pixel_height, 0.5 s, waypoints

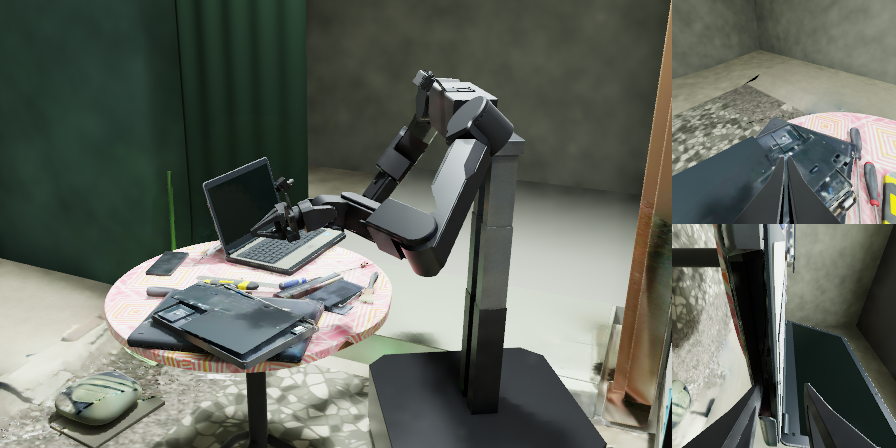R -53 793 2164, -61 2 -79, -1 -100 -2, 34. L -185 588 1559, -94 22 -27, -27 1 96, 2. Camera 819, 0 34 94, 100 0 0

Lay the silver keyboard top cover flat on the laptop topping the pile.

R316226028499501502490 L283251238500465502499
